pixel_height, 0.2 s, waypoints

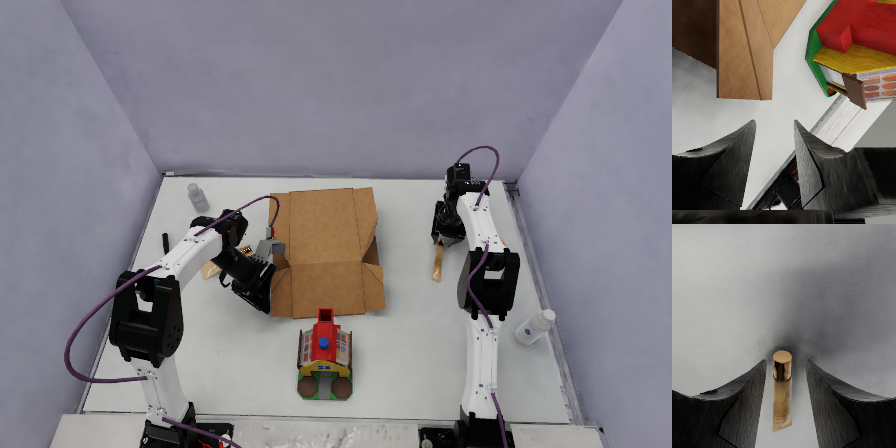R 296 960 598, 1 97 23, 97 4 -22, 36. L -185 901 377, 58 78 -22, 61 -60 -51, 36. Camera 980, -1 83 56, 100 1 0

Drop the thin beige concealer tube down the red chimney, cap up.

R441239019502499500499 L265299082500496495499
